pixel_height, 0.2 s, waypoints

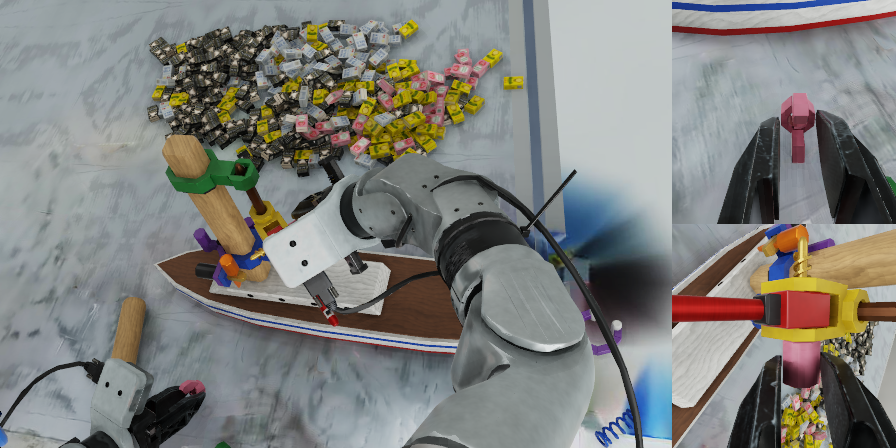R -150 550 388, -66 65 37, -36 -71 61, 19. L -315 689 273, 48 54 69, 84 -8 -53, 17. Camera 717, -17 81 56, 98 21 0

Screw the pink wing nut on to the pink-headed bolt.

R306225167500500500481 L194381050490500479483
